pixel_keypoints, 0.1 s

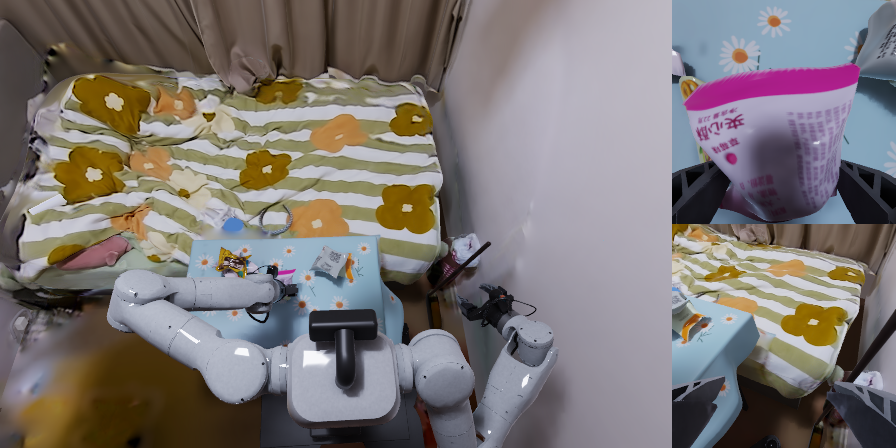R 412 210 1191, -34 -39 86, 92 -33 21, 79. L -183 225 1326, 12 13 98, 99 -4 -11, 63. Camera 1383, 2 -47 -88

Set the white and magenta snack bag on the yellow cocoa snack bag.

L416575510438572510418574509
